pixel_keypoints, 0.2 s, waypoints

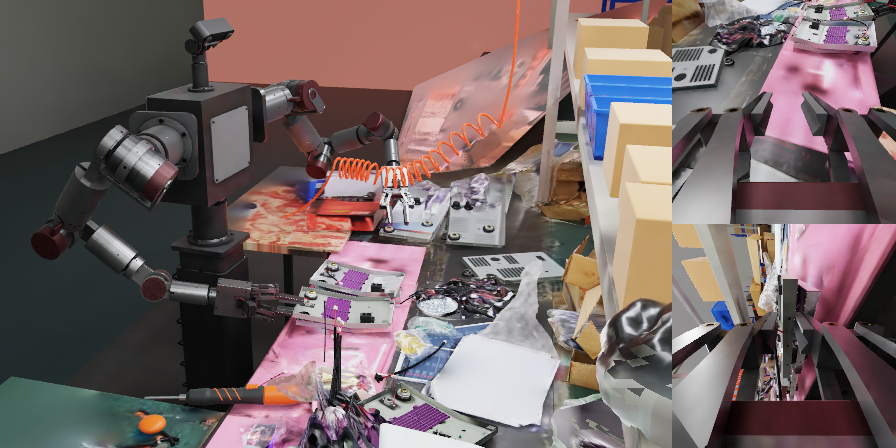R -96 203 1779, 98 14 12, -17 93 33, 19. L 195 -9 2240, 4 84 -54, -100 2 -5, 37. Camera 855, 0 -94 -34

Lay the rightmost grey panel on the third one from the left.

R407612500457610499454635501 L559449500551496500572495500
